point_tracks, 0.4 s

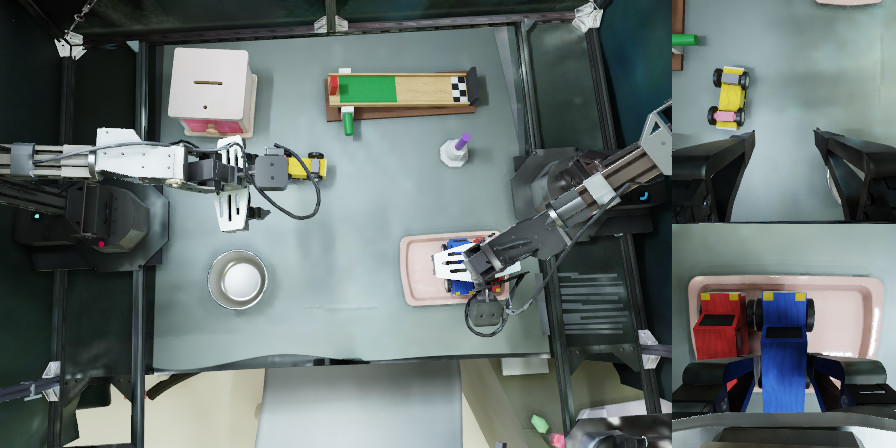R 249 80 960, 1 19 98, -100 7 0, 36. L -128 -50 860, 42 14 89, 6 98 -18, 51. Camera 1029, 0 -18 -98
0: (478.9, 256.9, 0.842)
1: (476.0, 263.3, 0.960)
2: (447.9, 265.4, 0.960)
10: (220.5, 180.6, 0.753)
11: (264.3, 215.3, 0.854)
12: (262.9, 176.1, 0.867)

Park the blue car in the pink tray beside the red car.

0: (474.9, 256.6, 0.861)
1: (463.9, 263.7, 0.978)
2: (454.0, 264.4, 0.978)
10: (220.4, 180.7, 0.753)
11: (264.3, 215.5, 0.854)
12: (262.9, 176.0, 0.867)
